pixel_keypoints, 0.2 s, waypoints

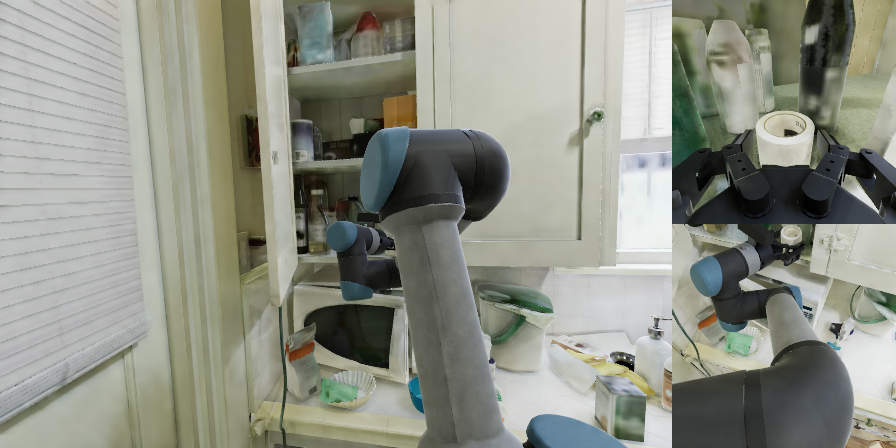R 183 68 1017, 60 14 79, 79 3 -61, 72. Camera 554, -3 -100 -9

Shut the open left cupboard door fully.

R536523488541527492571530485
